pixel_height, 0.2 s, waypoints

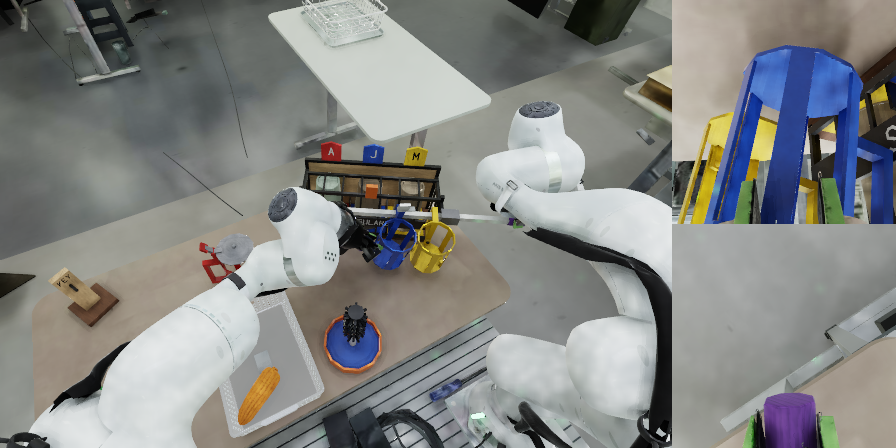R 466 762 581, 26 97 -2, -8 0 -100, 24. L 97 774 515, 56 78 27, -42 -1 91, 31. Camera 943, 0 80 60, 100 0 0

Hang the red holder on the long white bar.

R517219182500500500476 L364245182502508510501
